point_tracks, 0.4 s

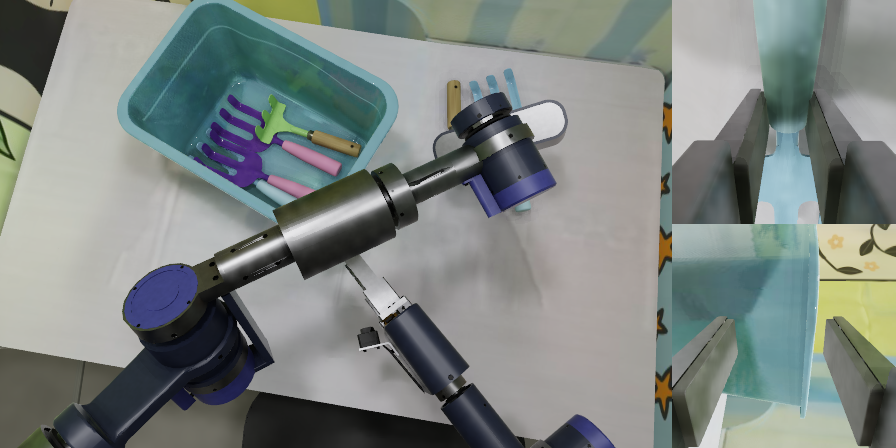R 24 50 622, -59 -75 29, -10 -29 -95, 39. L 265 -114 781, 40 -3 92, -89 24 39, 16. Camera 780, -4 -22 -98
0: (418.1, 345.8, 0.588)
1: (356.8, 270.0, 0.650)
2: (353.9, 259.9, 0.594)
10: (500.7, 140.2, 0.672)
11: (497.0, 153.3, 0.788)
12: (520.8, 146.5, 0.774)

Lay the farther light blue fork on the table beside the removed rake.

0: (418.1, 345.8, 0.588)
1: (356.9, 270.0, 0.651)
2: (353.8, 259.9, 0.594)
10: (500.5, 139.5, 0.670)
11: (489.8, 154.9, 0.792)
12: (529.4, 143.3, 0.768)
